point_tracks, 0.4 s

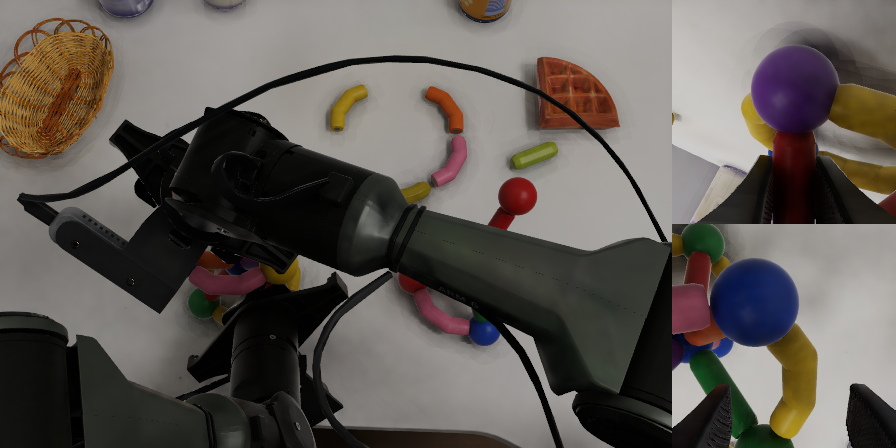R -118 -13 676, -26 7 96, -78 -60 -17, 50. L -67 63 784, -6 -46 89, -84 50 21, 17. Camera 805, -1 -36 -93
0: (211.6, 193.8, 0.560)
1: (229.7, 233.0, 0.682)
2: (163.4, 183.7, 0.670)
10: (265.7, 363.0, 0.677)
11: (252.9, 297.1, 0.788)
12: (284.0, 279.0, 0.780)

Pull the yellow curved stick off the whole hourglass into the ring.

0: (205.2, 196.3, 0.573)
1: (223.5, 231.6, 0.695)
2: (157.4, 183.0, 0.683)
10: (265.5, 363.1, 0.677)
11: (258.2, 294.3, 0.786)
12: (278.6, 282.4, 0.781)
